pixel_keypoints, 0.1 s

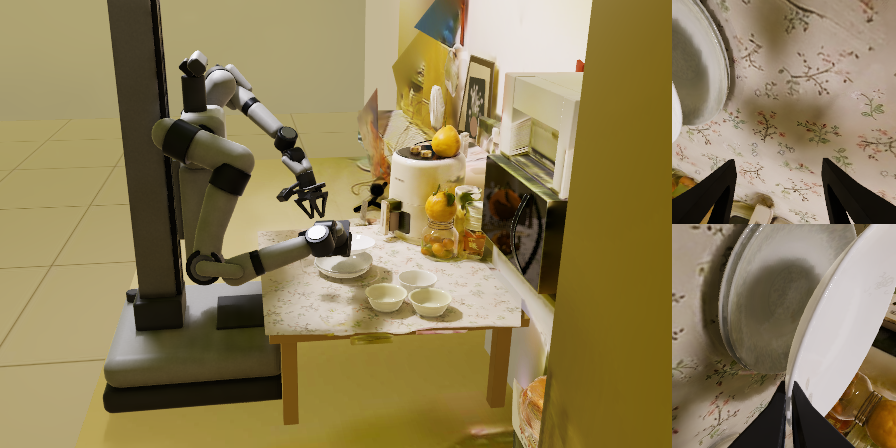R 25 76 1907, 26 44 86, 8 -90 44, 3. L -61 -29 2121, 28 95 14, -59 5 81, 53. Camera 825, 0 -94 -34

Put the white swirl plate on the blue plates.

R498517505507547506507541505 L469430500473487502488485498
